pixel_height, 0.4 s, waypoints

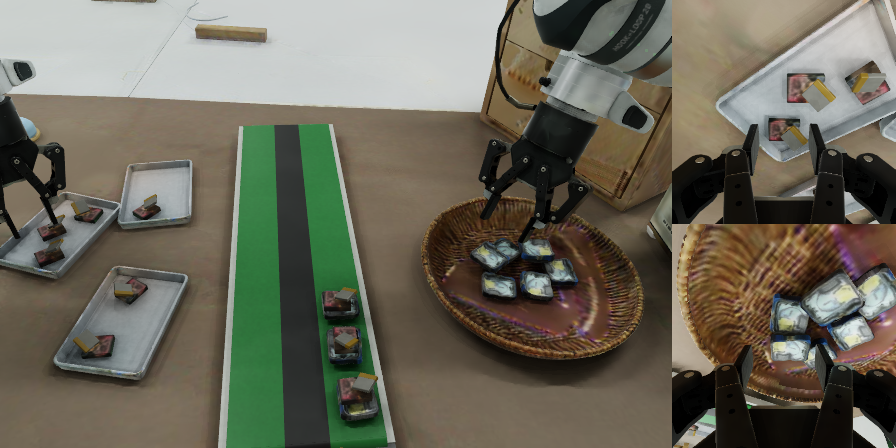R 243 448 523, -32 91 -27, 68 2 -74, 56. L -389 468 524, 16 97 -19, 77 0 63, 44. Camera 516, 2 66 75, 100 -3 0

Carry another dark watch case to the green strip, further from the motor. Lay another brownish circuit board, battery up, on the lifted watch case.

R510228065497498499499 L033223049500499500501
